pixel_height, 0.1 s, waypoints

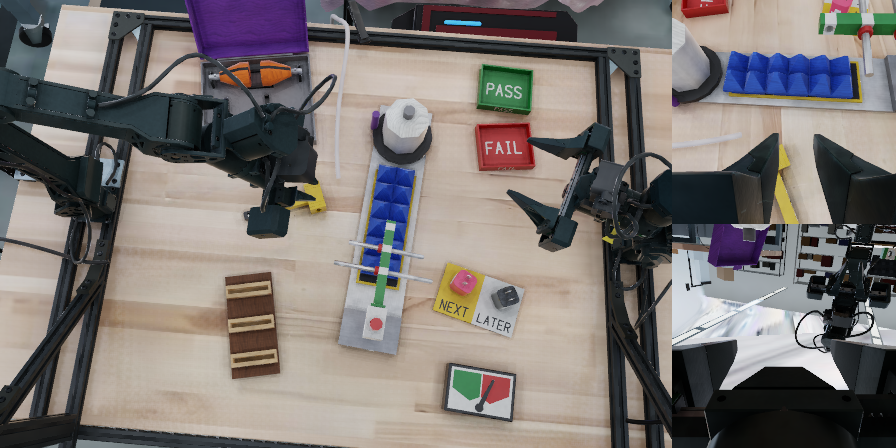R 276 771 292, -92 -3 40, -40 8 -91, 80. L -37 821 277, 62 78 -7, -12 1 -99, 22. Camera 964, 0 97 26, 100 0 0

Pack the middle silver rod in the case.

R525169193500500500500 L342239140497507495499
